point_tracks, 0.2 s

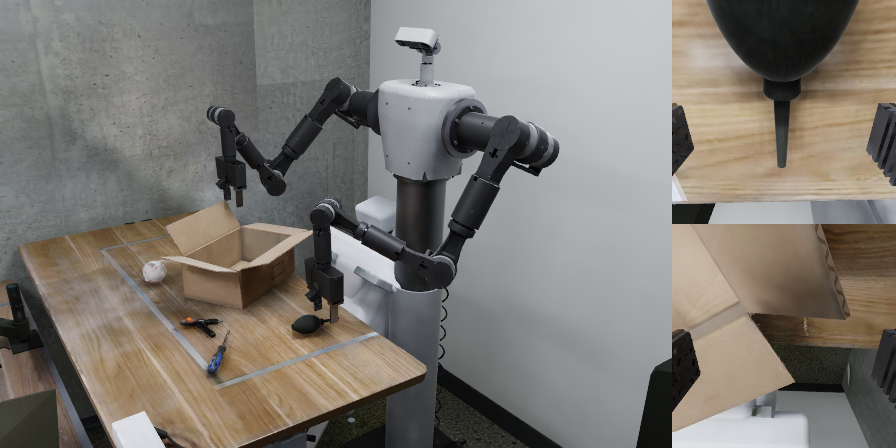R -350 -82 2157, 2 93 36, -59 -27 76, 80. L -29 245 1757, 4 93 37, -53 -30 80, 80. Camera 881, 0 -94 -34
0: (230.5, 166.0, 2.114)
1: (240.4, 203.7, 2.119)
2: (226.7, 196.5, 2.195)
10: (323.8, 273.3, 1.713)
11: (316.7, 305.0, 1.797)
12: (335.2, 319.6, 1.717)

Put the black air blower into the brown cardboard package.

0: (231.3, 166.3, 2.114)
1: (241.3, 204.0, 2.119)
2: (227.4, 196.8, 2.195)
10: (323.9, 275.9, 1.716)
11: (320.3, 310.1, 1.785)
12: (331.9, 319.4, 1.734)
